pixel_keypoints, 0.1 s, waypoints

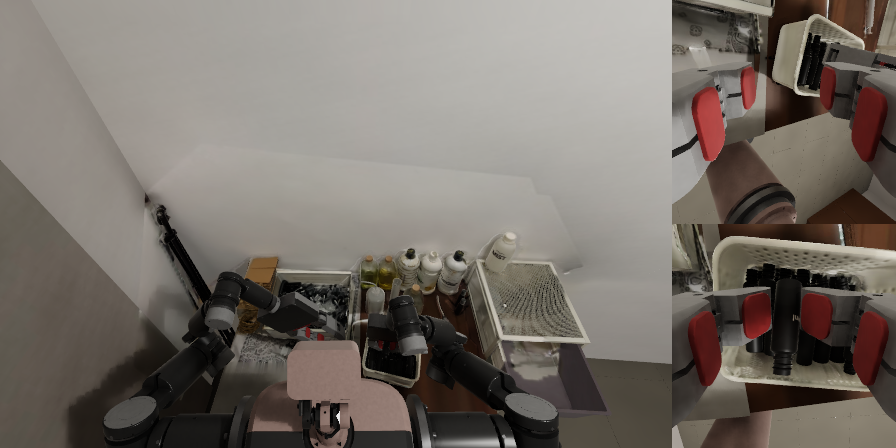R 172 423 1120, 4 56 83, 98 13 -14, 16. L -14 366 1039, 58 55 60, 81 -39 -44, 66. Camera 1223, -2 -69 -73

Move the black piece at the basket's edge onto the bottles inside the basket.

R553675501545687501553689503 L472649500508665498484675502
